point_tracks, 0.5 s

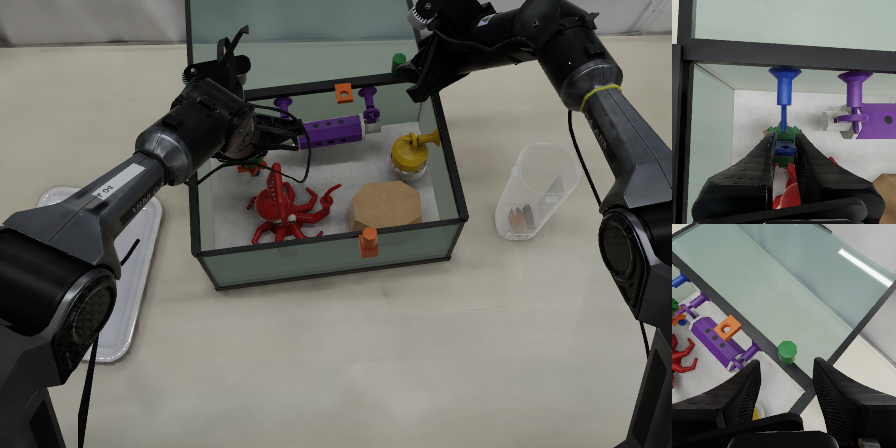R 107 -218 811, -52 -7 85, 61 -72 32, 44. L -124 -111 841, -1 0 100, 99 -14 1, 15. Camera 852, -1 -40 -92
0: (483.2, 43.3, 0.710)
1: (403.4, 74.9, 0.801)
2: (430.8, 44.2, 0.821)
10: (231.7, 129.3, 0.721)
11: (258.4, 141.1, 0.842)
12: (232.8, 144.7, 0.841)

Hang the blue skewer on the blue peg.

0: (483.1, 43.6, 0.710)
1: (403.1, 75.1, 0.801)
2: (431.1, 44.0, 0.822)
10: (230.8, 124.3, 0.725)
11: (251.6, 138.3, 0.845)
12: (237.2, 140.3, 0.844)
